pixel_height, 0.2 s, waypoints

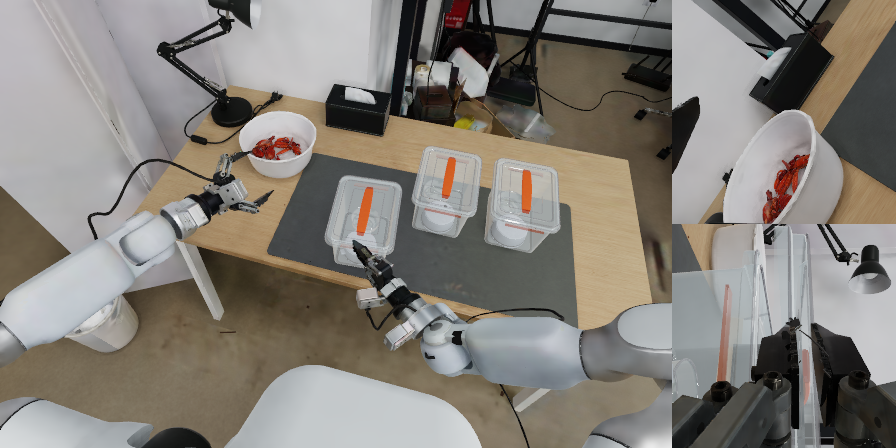R 40 767 490, -56 0 83, 0 -100 0, 10. L -172 676 636, 62 18 76, 42 74 -52, 100. Camera 924, 0 81 58, 100 1 0

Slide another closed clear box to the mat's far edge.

R355247147500500500490 L263171248500500500501
